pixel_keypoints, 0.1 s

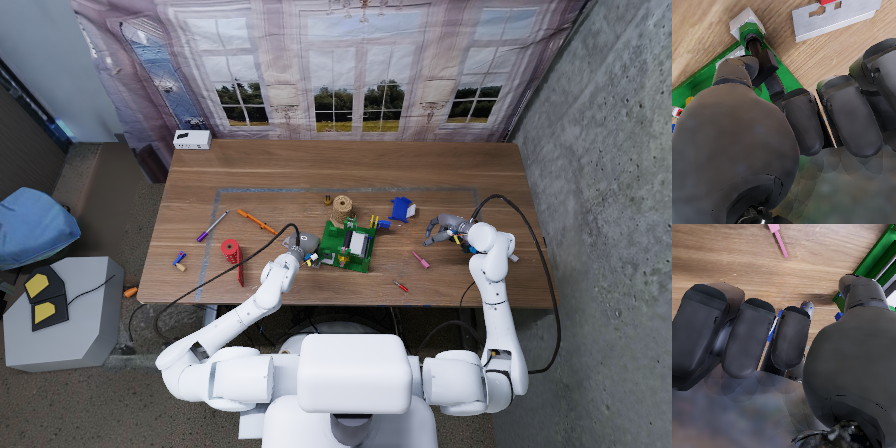R 296 52 1291, -40 61 68, -38 57 -73, 31, tips -66 -140 233, -63 -180 234, -26 -135 139, -12 -144 129, 5 -151 122. L -69 112 1380, 0 48 88, -3 -88 48, 7, tips -63 160 215, -64 175 215, -32 147 125, -13 153 117, 9 153 118. Camera 1335, 1 -48 -88

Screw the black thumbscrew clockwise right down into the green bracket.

R612490500592518497589530503t500500500i500499500r500500500 L479527502480546500480552504i500501500
